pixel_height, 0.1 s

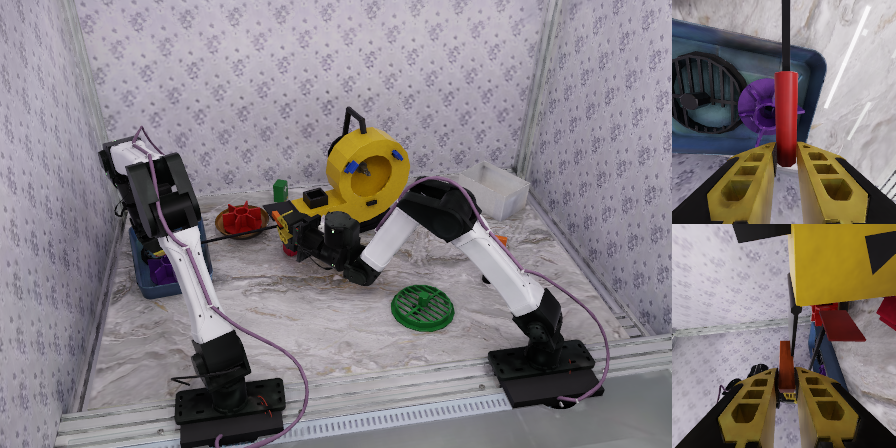R -127 812 1132, -74 -3 67, -9 99 -5, 14. L -394 832 1057, 17 99 0, 45 -7 -89, 18. Camera 941, 0 58 81, 100 0 0

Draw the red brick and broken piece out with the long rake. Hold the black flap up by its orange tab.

R282222130500499500486 L162246114504499500482
